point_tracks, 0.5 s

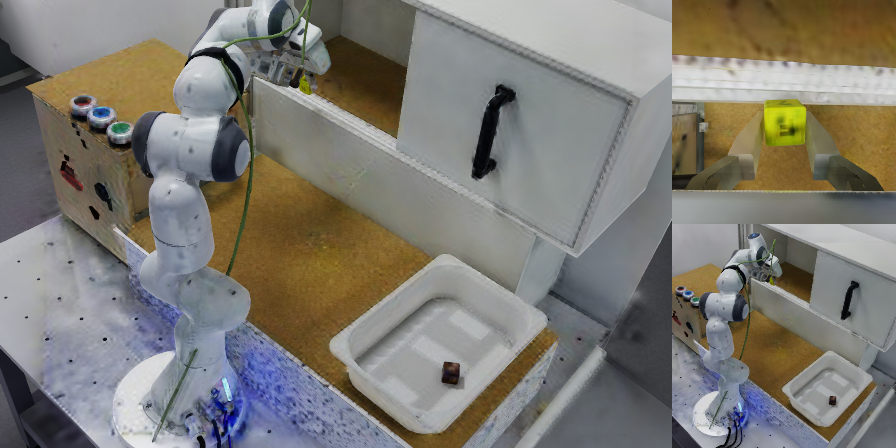R -72 -349 1851, 27 57 78, 76 37 -54, 36. Camera 1266, 6 -75 -65
0: (292.0, 48.3, 1.758)
1: (298.9, 81.5, 1.866)
2: (315.4, 87.6, 1.836)

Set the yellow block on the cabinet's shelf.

0: (309.3, 47.5, 1.852)
1: (318.5, 79.6, 1.954)
2: (324.8, 81.2, 1.945)
